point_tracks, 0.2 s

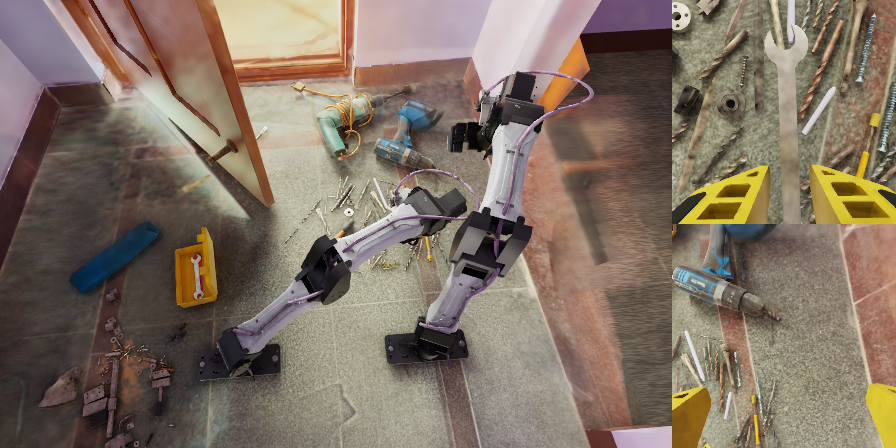R 342 -192 893, 3 -2 100, 100 6 -3, 94. L 183 13 989, -9 7 99, 94 -32 10, 23. Camera 964, -1 -47 -88
0: (496.2, 134.2, 0.773)
1: (452.7, 144.1, 0.895)
2: (500.0, 146.7, 0.891)
10: (417.3, 225.9, 0.870)
11: (411.0, 226.2, 0.992)
12: (396.4, 231.3, 0.987)

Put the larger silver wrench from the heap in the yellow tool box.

0: (496.0, 134.3, 0.773)
1: (452.6, 144.1, 0.895)
2: (500.0, 146.7, 0.891)
10: (416.7, 228.7, 0.883)
11: (405.7, 230.5, 1.003)
12: (399.0, 232.8, 1.001)
